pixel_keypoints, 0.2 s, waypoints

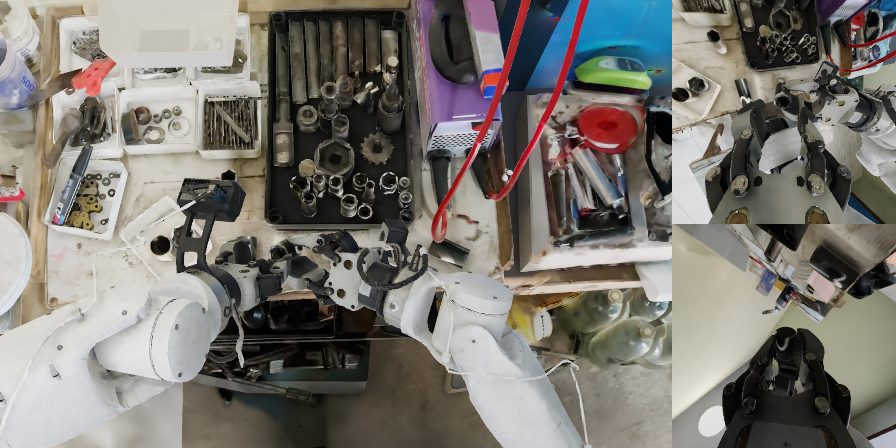R -56 34 1062, -86 -34 38, -21 92 35, 26. L -84 47 1010, 39 -25 89, 92 6 -38, 40. Camera 1166, 0 -28 -96

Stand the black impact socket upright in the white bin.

R538591501458523502454557498 L381605502455561501408554503
